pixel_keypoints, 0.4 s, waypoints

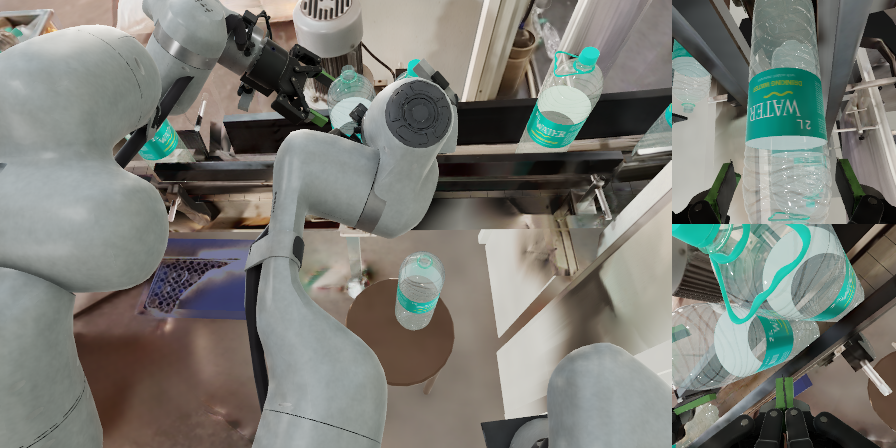R 72 -150 775, -3 -12 99, 72 69 10, 0. L -12 -230 838, 80 39 46, 20 -89 41, 87. Camera 860, -8 -49 -87

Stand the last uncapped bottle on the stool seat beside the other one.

R543333536530340530537351530 L464281521520297519509366519
